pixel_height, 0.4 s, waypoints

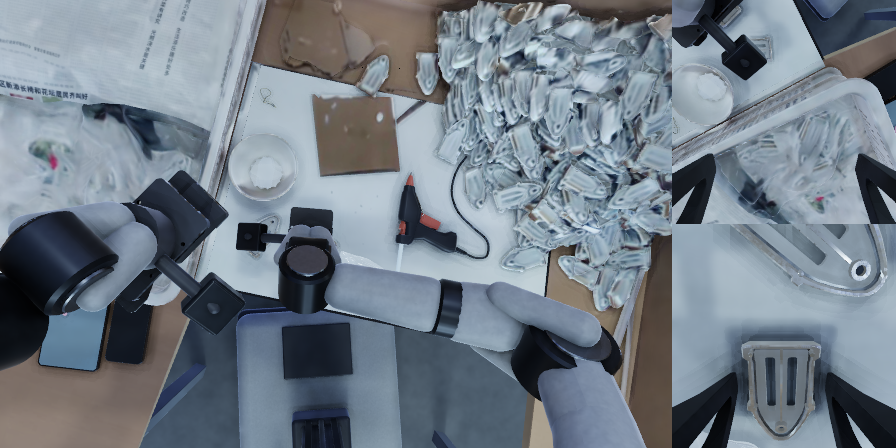R -1 757 41, 0 100 1, 7 -1 100, 56. L -151 506 29, 2 100 2, -68 3 -73, 89. Camera 769, 6 99 10, 100 -6 0

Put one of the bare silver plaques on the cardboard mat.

R310245013500500500472 L177244262500500500499
